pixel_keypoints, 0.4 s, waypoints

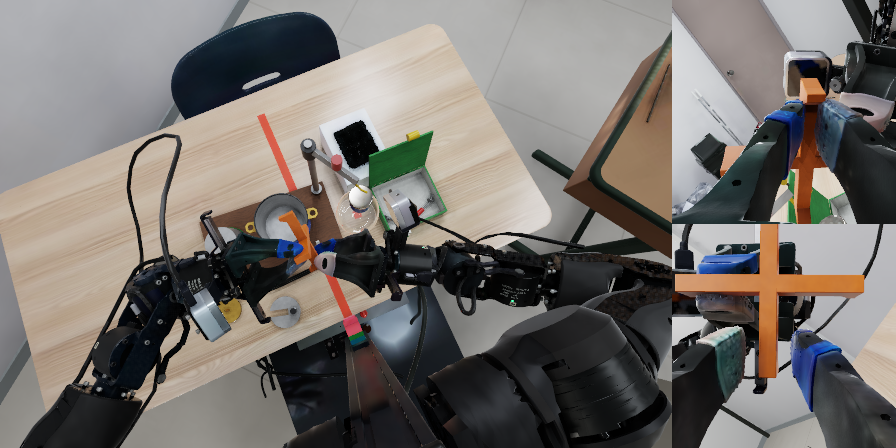R -18 43 440, -97 -11 -20, -14 -39 91, 21. L -48 37 403, 94 -28 -16, 33 86 40, 8. Camera 770, 0 -20 -98

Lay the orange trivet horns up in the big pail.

R598571524524555497516527534 L372588510461546529454527541
